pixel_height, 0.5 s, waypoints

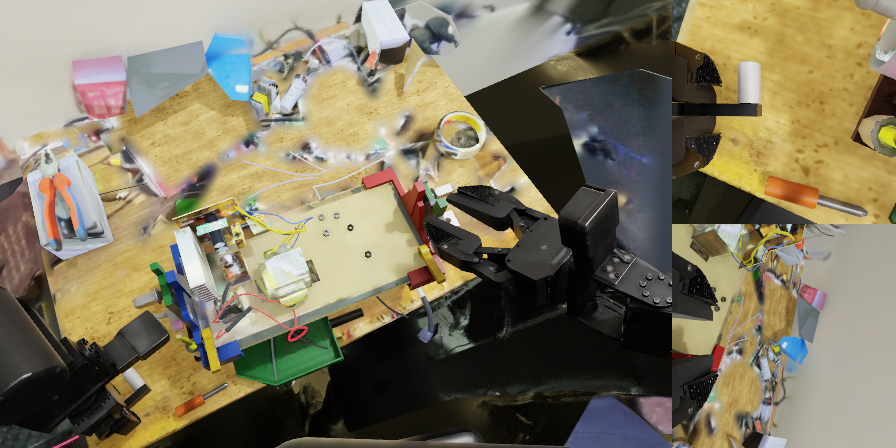R 139 560 267, -65 41 64, 69 -3 72, 32. L -334 806 44, -7 100 -6, 70 1 -71, 11. Camera 823, 0 91 41, 100 0 0

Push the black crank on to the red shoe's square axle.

R433208266524470511532 L121409018500500500489
